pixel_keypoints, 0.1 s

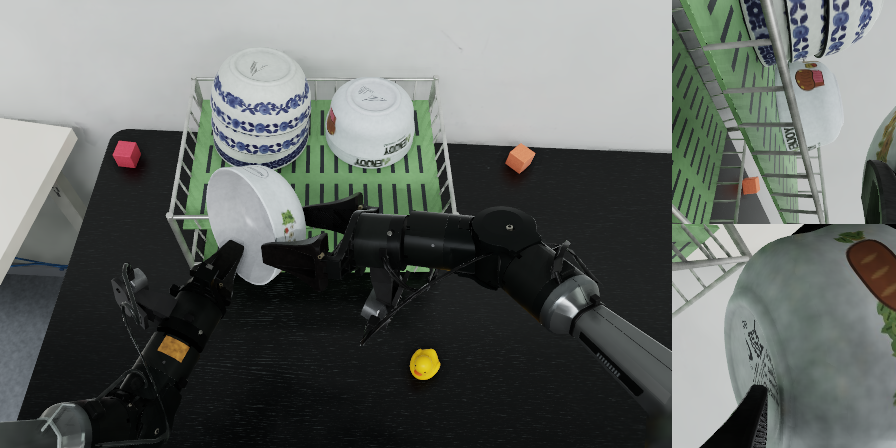R -44 12 612, -94 -7 32, -32 38 -87, 99. L -131 36 693, 36 -75 56, 24 -51 -83, 6. Camera 859, 1 -52 -85

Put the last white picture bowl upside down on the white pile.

R563523509478479512433545509 L347666500397537504395548496
